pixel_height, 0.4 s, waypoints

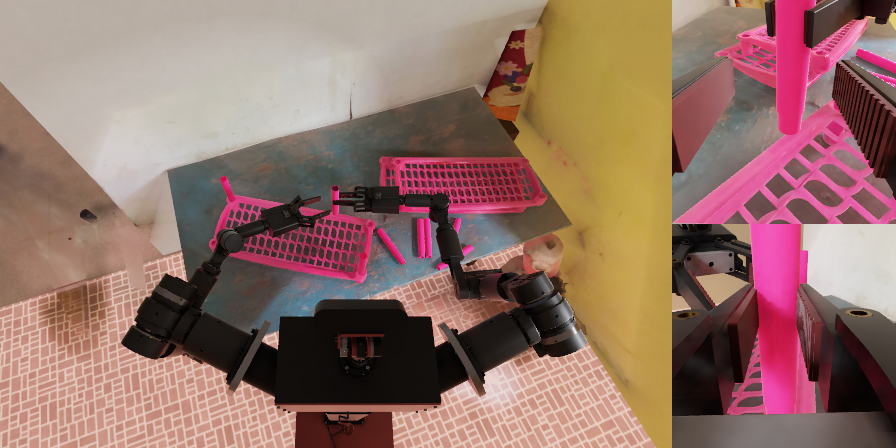R 9 1176 733, -99 9 8, 8 0 100, 22. L -44 1194 714, 84 26 48, 50 0 -87, 59. Camera 1408, 0 88 47, 100 0 0

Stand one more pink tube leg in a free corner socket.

R338199233500500500494 L329206202500500500494
